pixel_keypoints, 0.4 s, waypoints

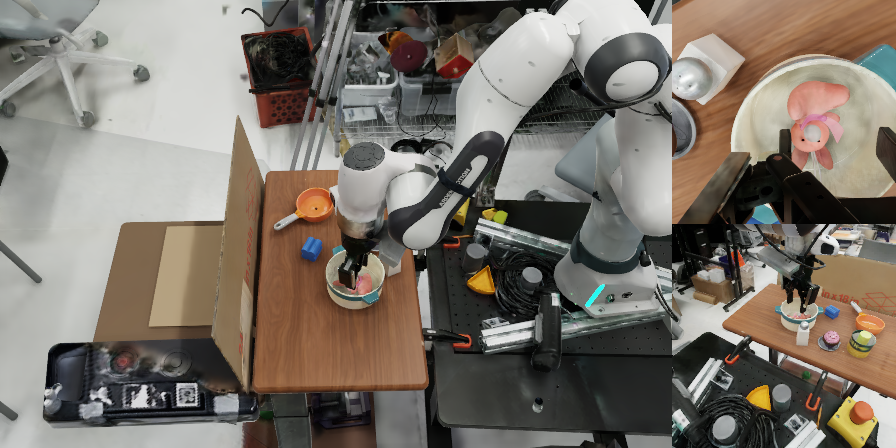R 43 104 1371, -1 64 77, -40 70 -59, 61. Camera 1188, 0 -64 -77

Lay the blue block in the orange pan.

R471461549482495546464537546
